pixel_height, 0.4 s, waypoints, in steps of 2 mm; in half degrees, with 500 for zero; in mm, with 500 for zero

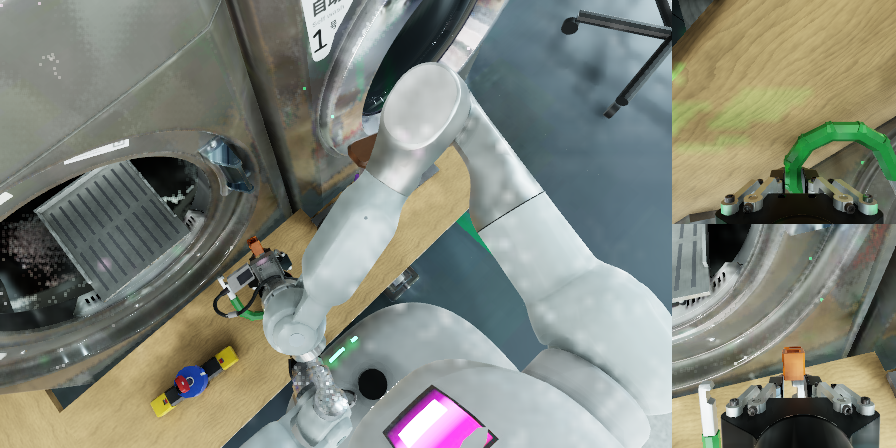R -166 838 203, -34 79 52, 86 4 51, 24. L -126 914 126, -35 50 79, -91 -39 -16, 18. Camera 1180, 0 95 31, 100 0 0

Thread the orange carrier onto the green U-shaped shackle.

R267266163495497495485 L280292136502500500484
